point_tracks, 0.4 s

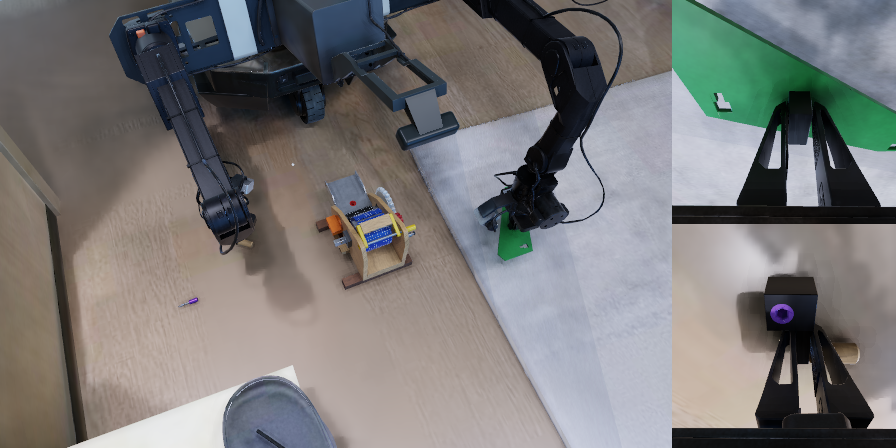R -233 16 1282, 6 41 91, 96 24 -17, 10. L 410 -1 1234, 10 49 87, -28 -82 50, 14. Camera 1129, 0 -52 -86
0: (226.6, 209.1, 1.172)
1: (233.1, 229.3, 1.284)
2: (244.5, 232.4, 1.279)
10: (524.0, 195.9, 1.130)
11: (510.0, 217.8, 1.242)
12: (516.6, 229.8, 1.225)

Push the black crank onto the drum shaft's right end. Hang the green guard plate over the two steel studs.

0: (226.6, 209.1, 1.172)
1: (234.9, 229.8, 1.283)
2: (242.6, 231.9, 1.280)
10: (515.7, 172.6, 1.088)
11: (485.7, 207.7, 1.181)
12: (490.1, 214.5, 1.169)
